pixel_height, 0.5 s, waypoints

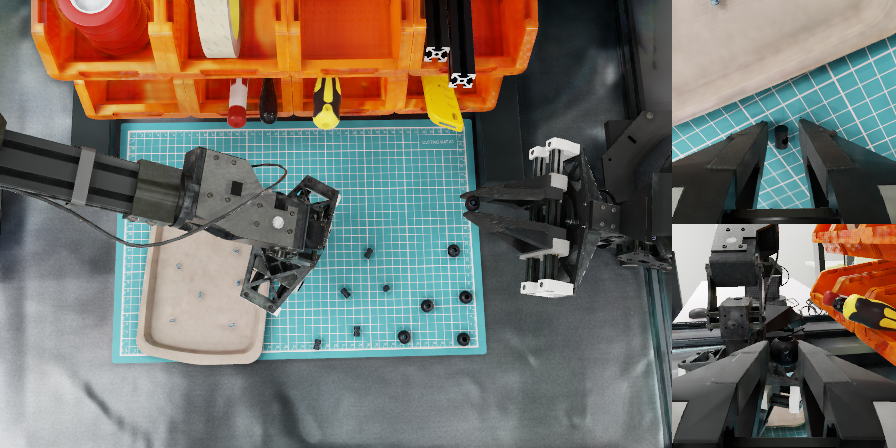R 158 608 133, -96 -24 12, 12 2 99, 14. L -27 784 107, 0 100 0, 47 0 88, 14. Camera 800, 3 98 18, 100 -3 0

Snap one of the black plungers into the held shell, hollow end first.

R481205193500500500486 L294255014500500500486
